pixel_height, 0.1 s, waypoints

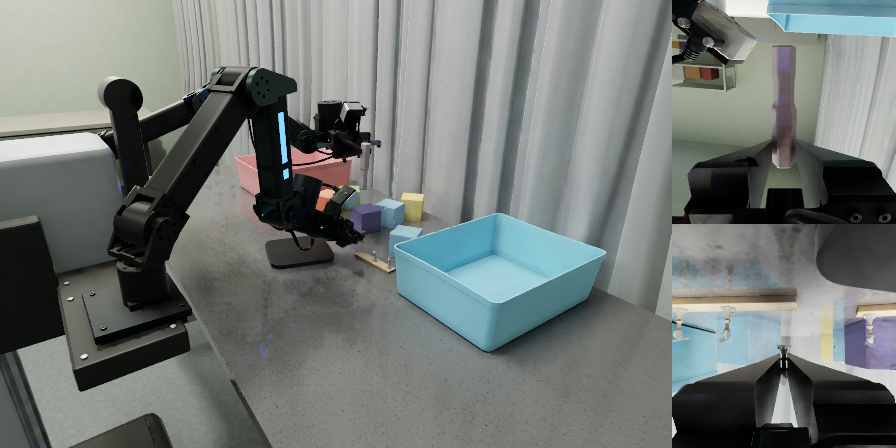R 51 419 919, 77 46 45, -52 2 85, 5. L 61 226 953, 43 -1 -91, 90 6 42, 22. Camera 470, 0 39 92, 100 1 0

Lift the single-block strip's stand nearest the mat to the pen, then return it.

R359245030501500502495 L364152245500500500478
